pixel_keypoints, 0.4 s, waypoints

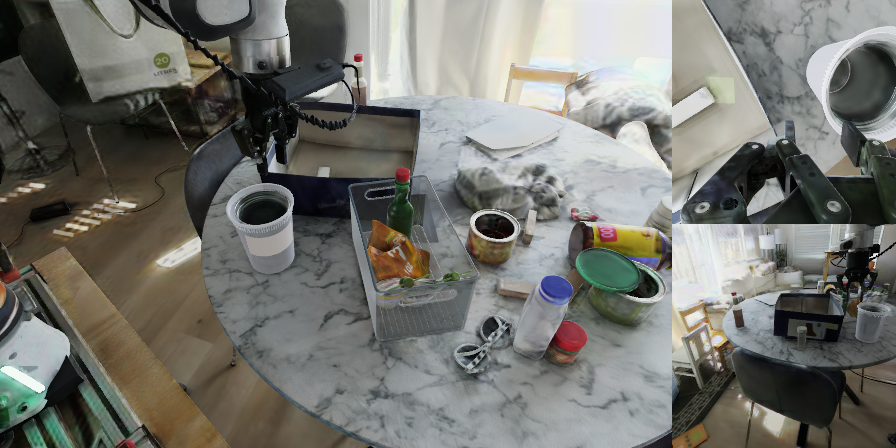R -115 -109 718, 0 79 61, -61 49 -63, 46. Camera 569, -6 -73 -68

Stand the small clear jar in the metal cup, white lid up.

R416254666434328658417351658
